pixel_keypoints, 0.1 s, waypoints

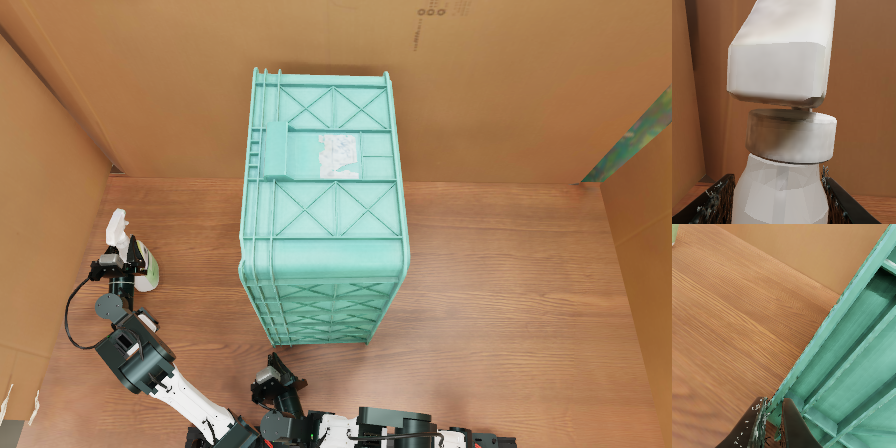R -152 328 1039, -36 -73 58, 84 -53 -14, 3. L -541 43 1092, -6 -97 22, 100 -6 2, 43. Camera 1178, -2 -44 -90

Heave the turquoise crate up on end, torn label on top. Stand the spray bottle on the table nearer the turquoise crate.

R453772500435703499441698500 L289595503297524504289524505
